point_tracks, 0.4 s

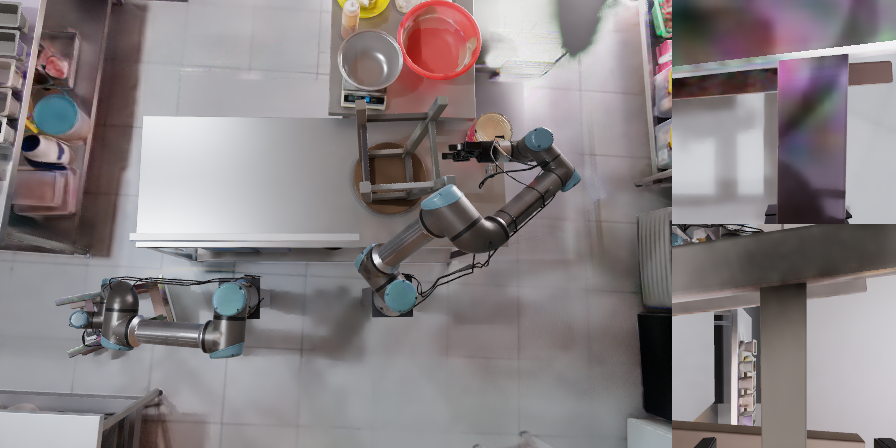R 371 -245 1649, -100 1 -2, 2 -15 -99, 88. L -1167 470 2339, -26 21 94, -92 25 -31, 31. Camera 2736, 4 -15 -99
0: (479.9, 151.9, 1.652)
1: (441.2, 156.8, 1.702)
2: (449.0, 147.3, 1.596)
10: (89.0, 320.7, 2.226)
11: (88.9, 323.0, 2.332)
12: (100.2, 319.7, 2.347)

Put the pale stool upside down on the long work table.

0: (479.9, 151.9, 1.653)
1: (441.2, 156.8, 1.702)
2: (449.0, 147.3, 1.596)
10: (84.1, 322.8, 2.198)
11: (84.4, 325.0, 2.302)
12: (89.0, 323.7, 2.310)
